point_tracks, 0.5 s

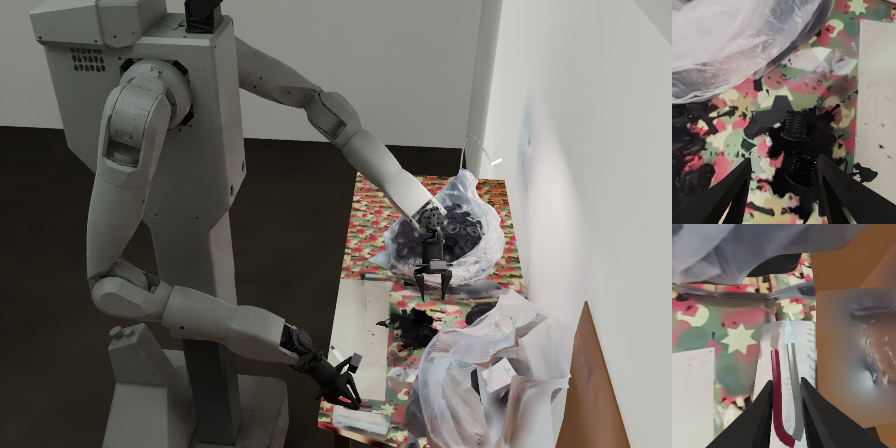R 48 440 1699, 71 69 14, -28 46 -84, 22. L 269 200 1918, 1 100 0, -100 1 -2, 53. Base. Camera 1382, 0 -83 -56
0: (320.8, 371.0, 1.682)
1: (357.8, 397.5, 1.717)
2: (353.4, 409.1, 1.681)
10: (432.3, 252.7, 1.917)
11: (419.9, 296.3, 1.917)
12: (446.0, 295.8, 1.918)
base: (0.000, 0.000, 0.000)

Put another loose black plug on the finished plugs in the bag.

0: (317.7, 371.3, 1.683)
1: (352.8, 403.6, 1.699)
2: (349.8, 408.9, 1.683)
10: (434.9, 264.2, 1.910)
11: (421.6, 307.7, 1.910)
12: (448.5, 307.7, 1.909)
